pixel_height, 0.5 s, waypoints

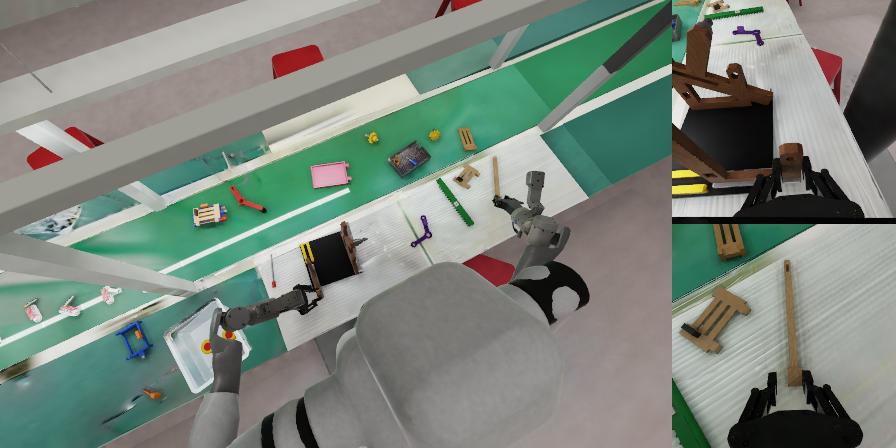R 588 966 392, 7 72 69, 99 0 -10, 28. L -56 945 58, 82 50 28, 33 0 -94, 22. Camera 1014, 0 96 29, 100 0 0

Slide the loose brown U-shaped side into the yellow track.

R502198048500500500499 L317293065500501500498
